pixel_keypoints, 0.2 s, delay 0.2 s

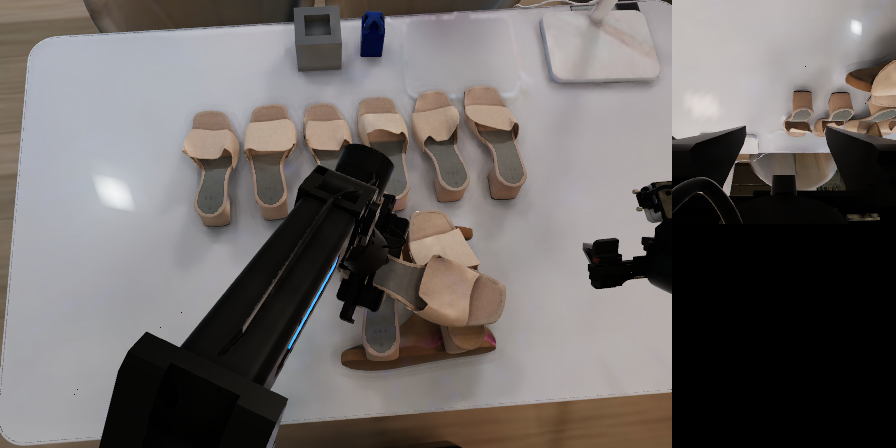R 379 30 621, -6 -22 97, -99 10 -4, 76. L 73 71 650, 39 40 83, -37 90 -25, 53. Camera 804, 0 -32 -95

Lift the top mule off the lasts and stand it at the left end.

R851578500818529500745539500 L524519457553583471560551454
